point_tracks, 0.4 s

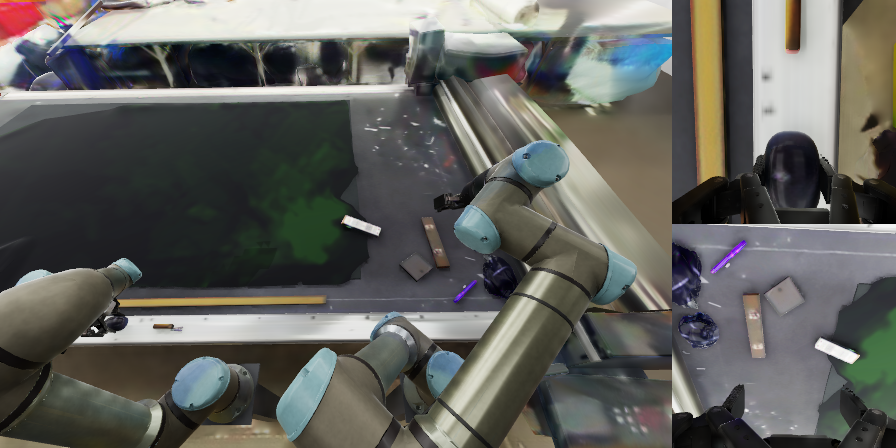R 321 -43 730, -1 17 99, -100 3 -2, 88. L -761 342 929, 2 62 79, 0 79 -62, 49. Camera 974, -2 -62 -78
0: (478.3, 196.1, 0.612)
1: (474.3, 207.6, 0.731)
2: (434.9, 208.6, 0.729)
10: (89.7, 310.7, 0.834)
11: (110.1, 333.8, 0.907)
12: (120.3, 313.4, 0.950)

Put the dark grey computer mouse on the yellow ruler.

10: (96.2, 313.8, 0.856)
11: (118.5, 330.3, 0.941)
12: (122.7, 321.8, 0.959)
